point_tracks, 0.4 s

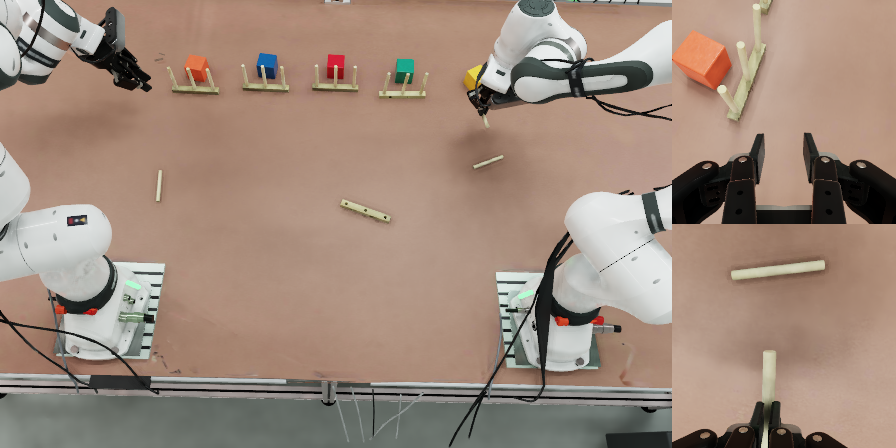R 391 -304 1325, -4 39 92, -97 21 -13, 8. L -498 -370 1301, 51 33 79, 24 83 -50, 36. Camera 1169, 2 -40 -91
0: (498.1, 80.4, 1.215)
1: (487.6, 109.0, 1.327)
2: (477.9, 110.9, 1.323)
10: (105.0, 55.2, 1.206)
11: (146.0, 90.0, 1.287)
12: (144.9, 75.1, 1.315)

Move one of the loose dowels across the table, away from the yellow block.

0: (472.9, 91.5, 1.195)
1: (464.4, 120.4, 1.306)
2: (457.1, 121.8, 1.304)
10: (106.0, 70.7, 1.176)
11: (147.4, 104.2, 1.263)
12: (141.7, 90.7, 1.292)
